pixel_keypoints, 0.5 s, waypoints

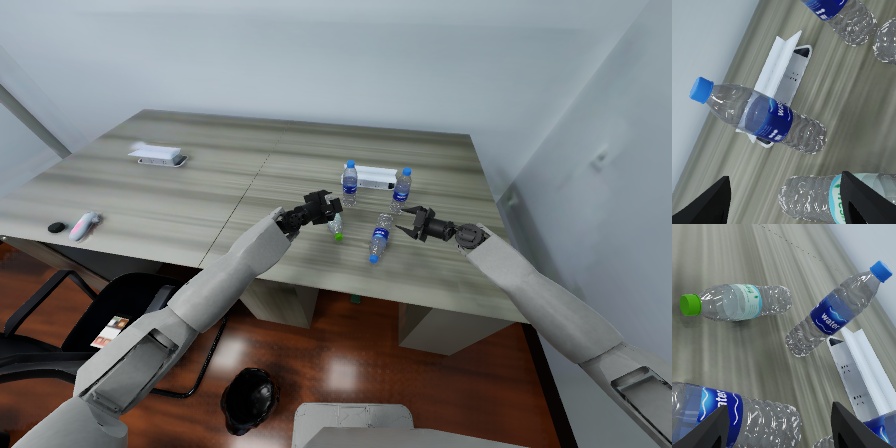R 223 -18 770, -74 -26 62, 35 -94 2, 55. L -13 -78 793, 60 -34 72, 29 93 20, 59. Base. Camera 766, -1 -64 -77

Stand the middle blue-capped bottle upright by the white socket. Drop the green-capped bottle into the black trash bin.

R593537484552531482567507521 L472510495502505484485478521 B500500500
